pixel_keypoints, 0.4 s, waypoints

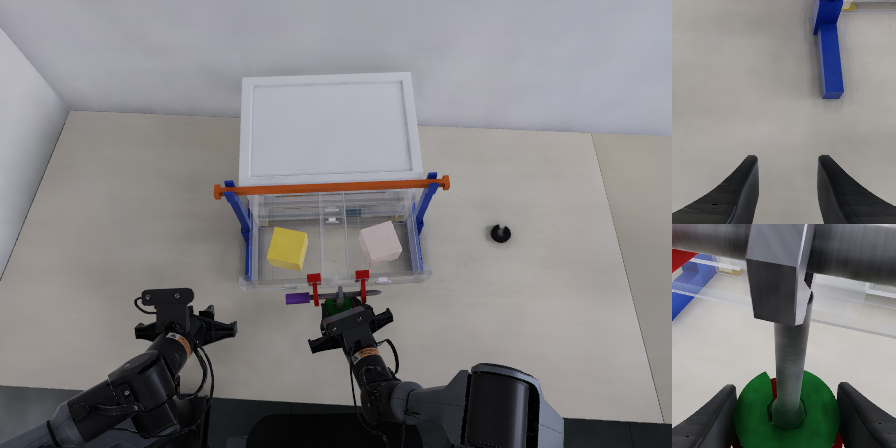R 5 161 860, -32 -55 77, 93 -33 15, 53. L -247 161 783, 0 -21 98, 100 -2 -1, 31. Camera 937, 0 -41 -91

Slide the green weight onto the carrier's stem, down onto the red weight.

R525693505497628508512619501 L340680499380631499349632499
